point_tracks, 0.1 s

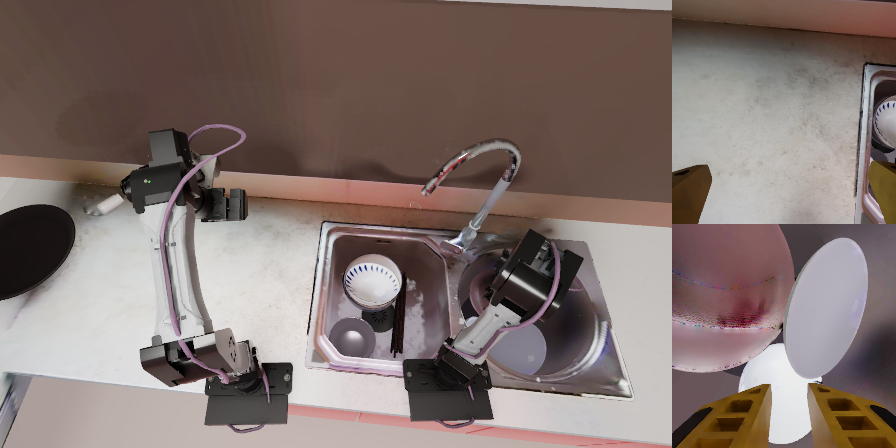R 458 241 1008, 28 63 73, 34 64 -69, 21. L -251 -31 764, 1 9 100, 100 -3 -1, 94. Camera 1145, -1 -54 -84
0: (506.6, 290.8, 0.920)
1: (499.3, 306.6, 1.022)
2: (509.2, 318.9, 0.993)
10: (191.1, 200.1, 0.645)
11: (242.0, 208.0, 0.764)
12: (186.7, 209.9, 0.765)

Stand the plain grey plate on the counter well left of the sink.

0: (507.8, 288.7, 0.920)
1: (501.5, 304.1, 1.021)
2: (511.4, 316.7, 0.993)
10: (191.1, 200.2, 0.645)
11: (242.0, 208.0, 0.764)
12: (186.8, 210.0, 0.765)
